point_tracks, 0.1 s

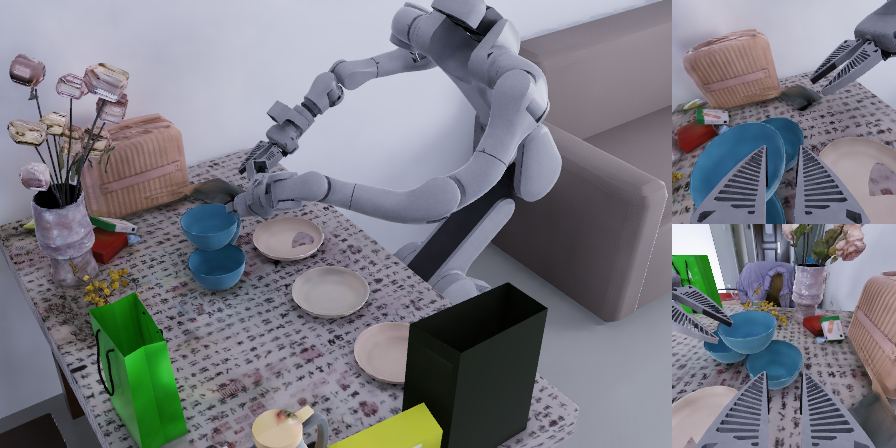R -243 -142 2193, -66 73 -18, -65 -43 63, 43. L -252 -39 2041, -42 10 90, 90 -8 43, 40. Camera 1288, 0 -83 -56
0: (277.7, 142.3, 2.215)
1: (255.2, 177.5, 2.174)
2: (242.1, 168.6, 2.213)
10: (253.4, 203.0, 1.933)
11: (249.4, 208.1, 2.054)
12: (227.2, 209.8, 2.028)

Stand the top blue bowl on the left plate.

0: (277.5, 142.2, 2.215)
1: (255.2, 177.5, 2.173)
2: (241.8, 168.5, 2.213)
10: (251.1, 207.3, 1.949)
11: (247.3, 212.3, 2.070)
12: (225.3, 214.0, 2.044)
